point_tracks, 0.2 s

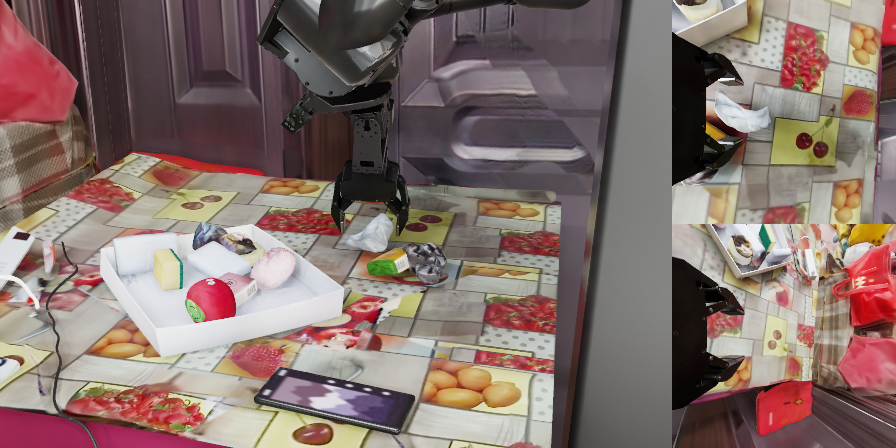R -76 -178 1483, -68 66 33, 11 -34 93, 66. L 54 8 1325, 3 79 62, 99 6 -12, 80. Camera 510, 1 -94 -35
0: (339.1, 72.4, 1.444)
1: (288.4, 127.8, 1.443)
2: (296.4, 116.4, 1.523)
10: (370.4, 165.0, 1.251)
11: (402.9, 231.0, 1.319)
12: (338.7, 227.0, 1.331)

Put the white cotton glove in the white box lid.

0: (339.1, 72.4, 1.444)
1: (288.4, 127.9, 1.442)
2: (296.4, 116.4, 1.523)
10: (372.3, 174.7, 1.258)
11: (392.0, 239.1, 1.328)
12: (353.1, 236.6, 1.336)
